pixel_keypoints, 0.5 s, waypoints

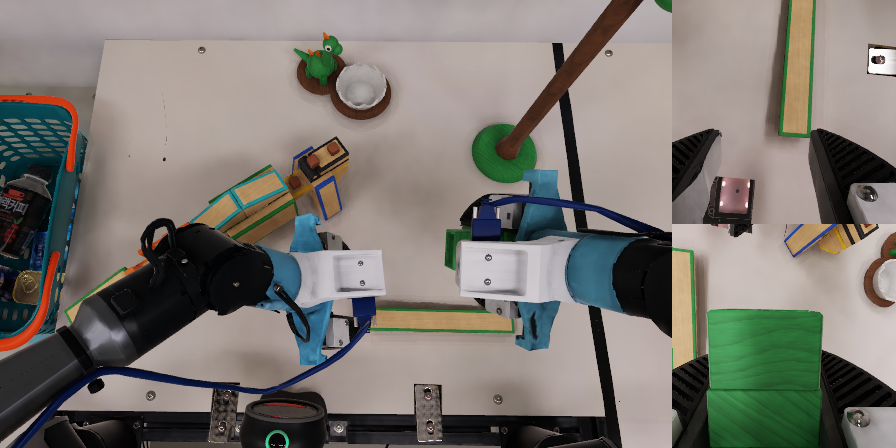R 151 24 519, -36 -7 93, 1 -100 -7, 42. L 18 90 595, 51 22 83, 6 96 -29, 57. Camera 690, 0 -28 -96

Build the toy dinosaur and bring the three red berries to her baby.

R742564455649536462652508466 L478622547527683539527590539
